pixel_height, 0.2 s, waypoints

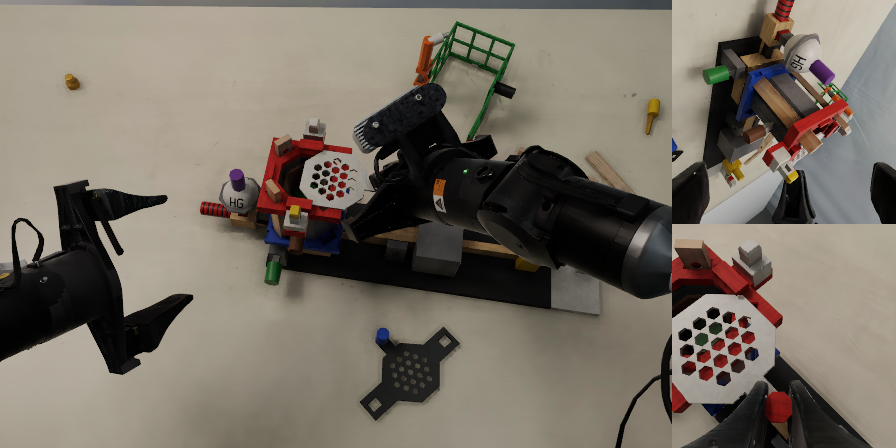R 57 539 320, -38 75 54, 82 0 58, 13. L -154 515 226, 56 57 61, -20 -61 76, 90. Camera 705, 1 90 44, 100 -1 0

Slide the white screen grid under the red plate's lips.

R384178167499500501487 L162252190500500500501
